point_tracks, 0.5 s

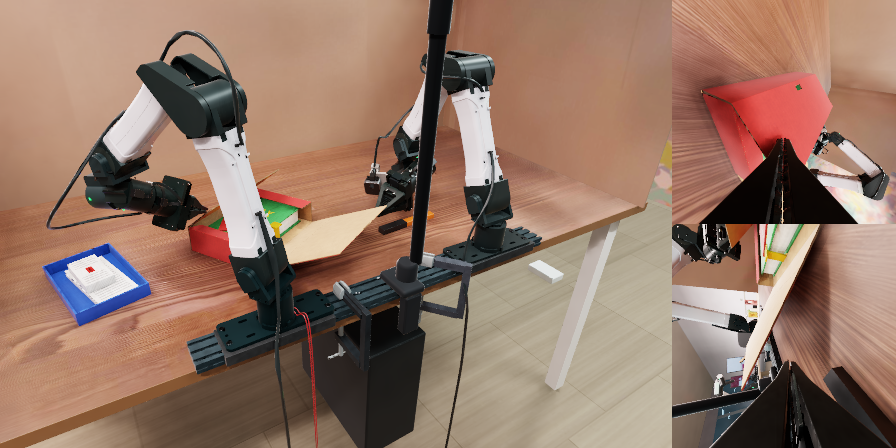R 101 -31 1081, -66 62 -41, 17 66 73, 0. L -287 -31 977, 47 13 87, 25 -97 1, 0. Camera 565, 0 -87 -49
0: (409.5, 181.2, 1.130)
1: (378.5, 208.1, 1.074)
2: (379.4, 213.9, 1.088)
10: (155.3, 199.6, 0.872)
11: (202.4, 204.9, 0.977)
12: (200.0, 214.0, 0.977)

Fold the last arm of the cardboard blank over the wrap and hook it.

0: (409.2, 180.9, 1.132)
1: (378.2, 207.8, 1.075)
2: (379.0, 213.6, 1.090)
10: (164.6, 214.9, 0.871)
11: (209.5, 219.5, 0.978)
12: (206.8, 228.6, 0.978)
